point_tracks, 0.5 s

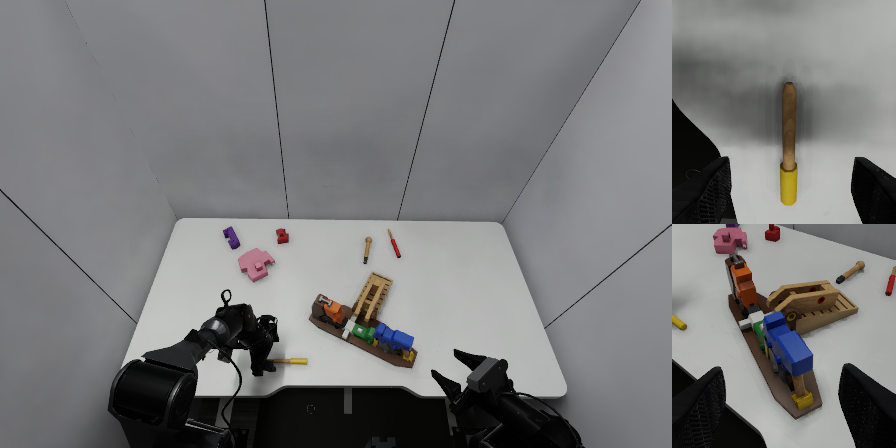R 239 300 735, -56 -27 78, 79 -46 41, 62. L -166 338 898, 23 62 75, 0 -77 64, 66. Camera 970, 2 -63 -77
0: (500.7, 403.2, 0.642)
1: (435.2, 377.3, 0.719)
2: (460.4, 353.3, 0.752)
10: (253.3, 336.5, 0.808)
11: (274.1, 337.9, 0.925)
12: (270.0, 371.4, 0.870)

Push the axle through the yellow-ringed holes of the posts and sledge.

0: (500.8, 403.2, 0.641)
1: (435.2, 377.3, 0.719)
2: (460.5, 353.2, 0.752)
10: (256.7, 340.3, 0.823)
11: (276.3, 347.0, 0.930)
12: (273.8, 367.7, 0.896)
